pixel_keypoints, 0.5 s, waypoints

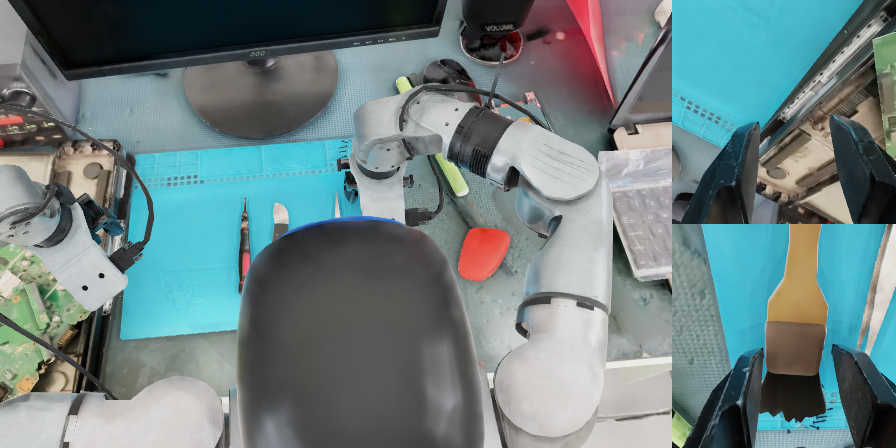R 44 -36 734, -3 35 94, -100 8 -6, 36. L -268 20 645, 7 21 98, -79 60 -7, 36. Camera 682, 0 -42 -91

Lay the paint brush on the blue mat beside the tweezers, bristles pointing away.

R544402517543462513528463516 L208492500247549500289502500
